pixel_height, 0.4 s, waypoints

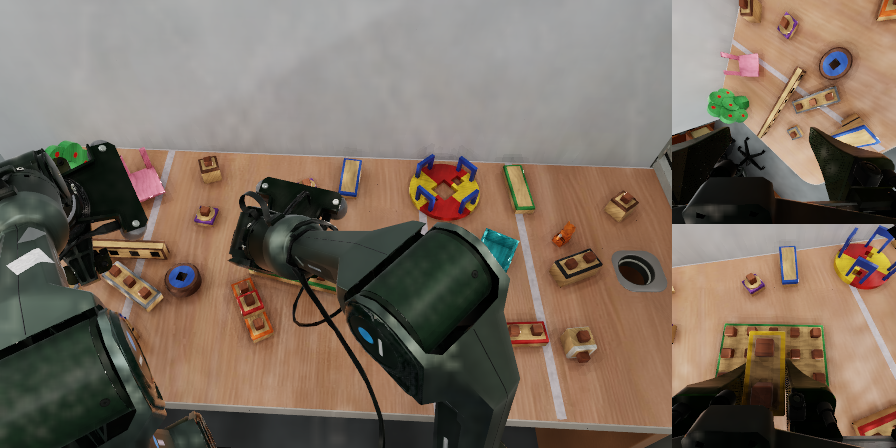R -49 668 422, 13 87 47, 96 1 -27, 31. L -335 568 401, -23 88 42, 43 47 -77, 99. Camera 712, 0 81 58, 100 0 0

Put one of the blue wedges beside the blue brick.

R303255045500500500523 L078228144500500500501
